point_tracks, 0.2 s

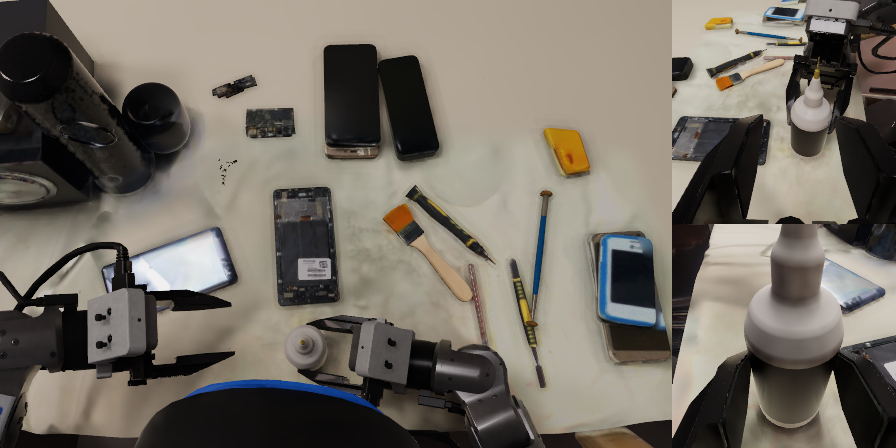R -25 132 638, -95 -7 30, 16 -95 27, 43. L -104 95 547, 93 -1 38, 12 96 -26, 40. Camera 703, 0 -27 -96
0: (426.2, 365.7, 0.602)
1: (307.2, 380.1, 0.630)
2: (317.5, 319.4, 0.647)
10: (75.0, 340.6, 0.502)
11: (222.2, 363.7, 0.539)
12: (217.9, 296.9, 0.555)

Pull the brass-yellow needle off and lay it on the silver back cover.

0: (426.1, 364.4, 0.606)
1: (311.1, 358.2, 0.638)
2: (314.2, 338.9, 0.643)
10: (85.7, 336.0, 0.510)
11: (228.9, 365.3, 0.544)
12: (227.8, 300.4, 0.560)
